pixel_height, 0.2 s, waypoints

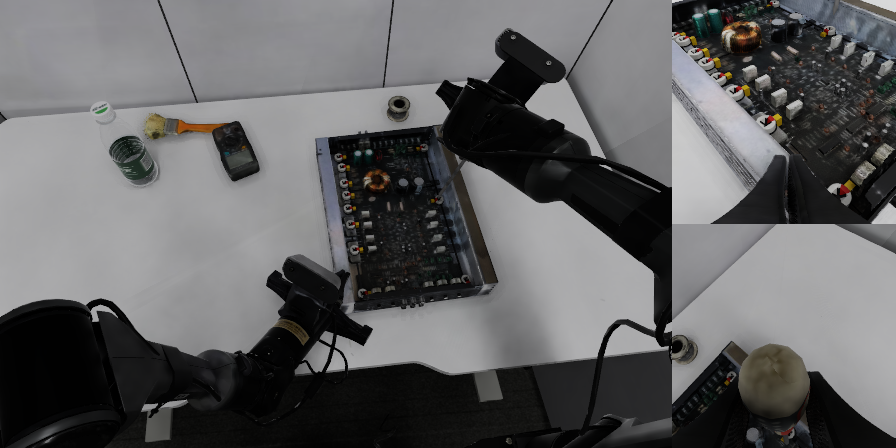R 212 460 418, 37 68 63, 76 16 -62, 28. L 7 638 257, 47 45 76, 85 0 -53, 0. Camera 700, 0 87 49, 100 0 0

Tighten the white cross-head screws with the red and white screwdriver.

R489122245499459495472 L334293037492501507500
